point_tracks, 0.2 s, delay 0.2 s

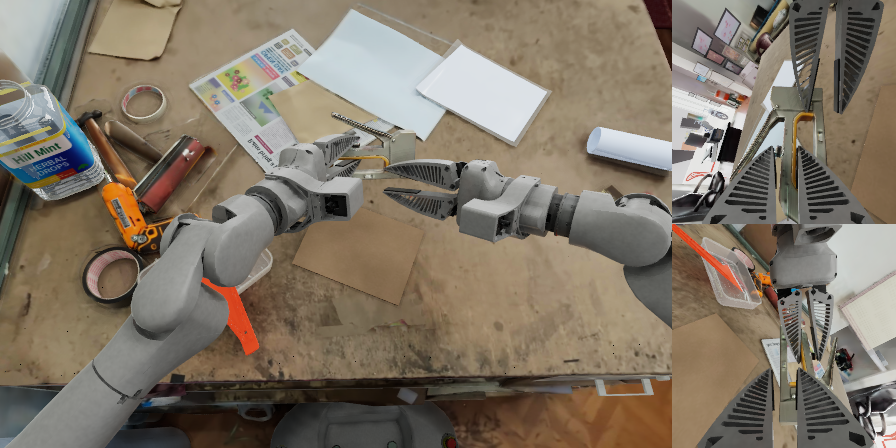R 94 -71 721, -81 -23 54, -1 -91 -42, 30. L 26 -120 731, 47 -44 76, 9 88 46, 28. Camera 762, 3 -40 -92
0: (465.6, 195.1, 0.656)
1: (393.5, 194.9, 0.731)
2: (394.7, 165.5, 0.710)
10: (314.3, 177.4, 0.640)
11: (352.6, 164.6, 0.742)
12: (350.4, 136.7, 0.720)

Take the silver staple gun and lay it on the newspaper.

0: (445.3, 191.2, 0.674)
1: (376.9, 191.4, 0.749)
2: (377.5, 162.7, 0.728)
10: (314.4, 177.4, 0.640)
11: (352.2, 156.7, 0.736)
12: (351.3, 145.0, 0.726)
